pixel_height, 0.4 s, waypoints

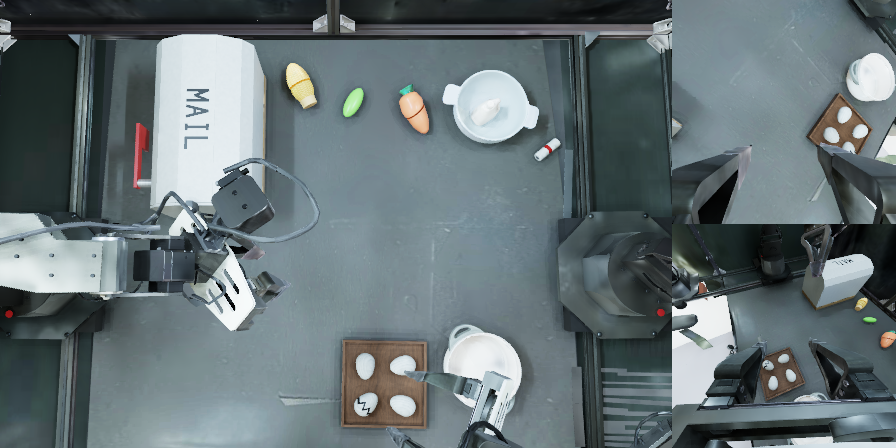R 86 614 -147, -81 50 30, 35 -1 94, 61. L -79 625 13, 56 83 1, 58 -38 -72, 50. Camera 851, 1 99 11, 100 -1 0

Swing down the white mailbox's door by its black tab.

R405411243499499502500 L243253233487474520495
